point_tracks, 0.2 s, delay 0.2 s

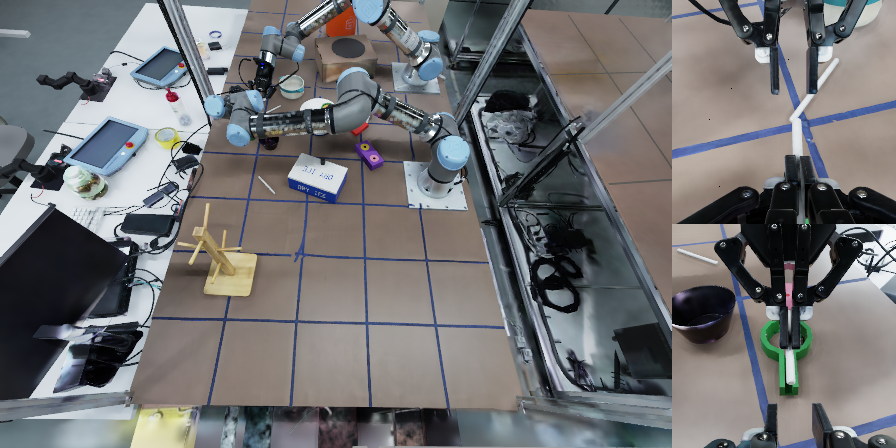R -364 -572 1352, -24 95 18, -96 -25 8, 27. L -384 -502 1313, 15 -26 95, 96 26 -8, 6. Camera 1014, 5 -47 -88
0: (264.0, 76.6, 1.331)
1: (263.8, 104.2, 1.351)
2: (254.5, 102.1, 1.354)
10: (239.9, 111.8, 1.198)
11: (255.0, 115.4, 1.312)
12: (249.6, 114.1, 1.314)

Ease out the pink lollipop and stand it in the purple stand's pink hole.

0: (264.0, 76.7, 1.331)
1: (263.8, 104.3, 1.351)
2: (254.6, 102.2, 1.354)
10: (239.8, 111.3, 1.196)
11: (254.2, 114.7, 1.310)
12: (250.1, 113.7, 1.311)
